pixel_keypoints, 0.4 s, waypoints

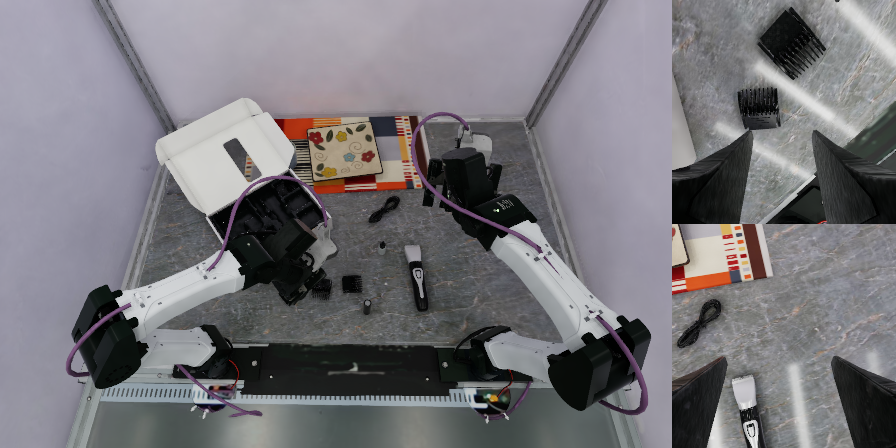R 259 -71 853, 17 -42 89, 98 11 -13, 86. L -90 146 909, 35 25 90, 59 69 -42, 47. Camera 944, -3 -49 -87

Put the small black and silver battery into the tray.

R624484500593448500642455500 L439607495487624471472584481
